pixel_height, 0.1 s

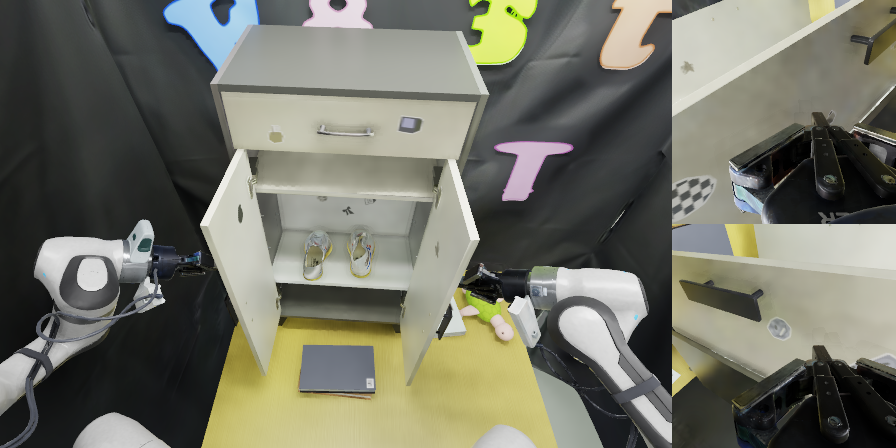R 289 721 502, -75 51 42, -52 -85 9, 1. L -276 700 535, 77 53 35, -63 73 28, 0. Camera 1354, 0 72 70, 100 0 0

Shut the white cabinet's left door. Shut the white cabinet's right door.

R454283631499499500501 L222266655500500499500
